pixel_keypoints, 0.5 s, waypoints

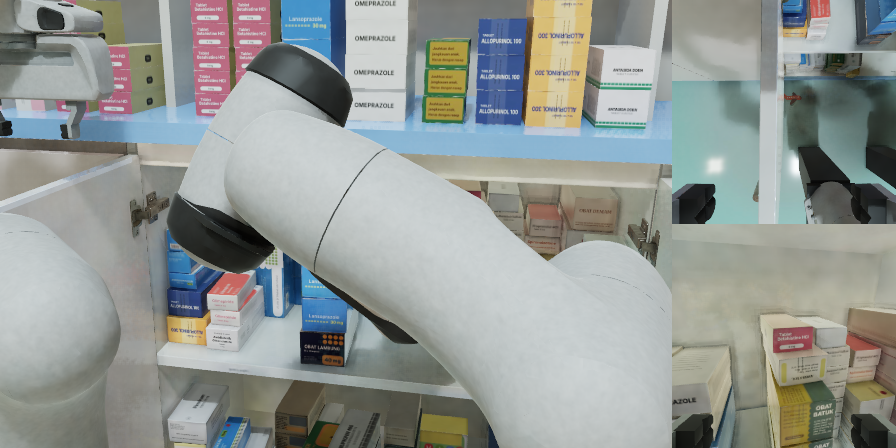R 170 -3 1144, 39 0 92, 91 12 -39, 78. L -363 -116 813, 0 96 29, 98 6 -20, 78. Camera 563, 0 -96 -29

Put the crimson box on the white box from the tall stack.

R609474593596458582651465586 L189203500238360500167355500
